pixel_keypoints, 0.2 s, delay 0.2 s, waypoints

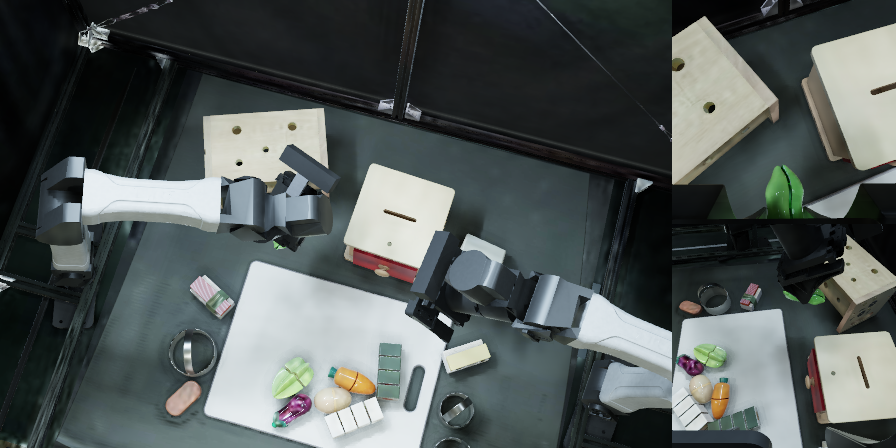R 137 107 1401, -68 -8 73, 40 -88 27, 74. L -71 5 1535, 31 -16 94, 80 57 -17, 30. Camera 1614, 0 -28 -96

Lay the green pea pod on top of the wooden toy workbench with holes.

R656625500 L409452484450455486429430486
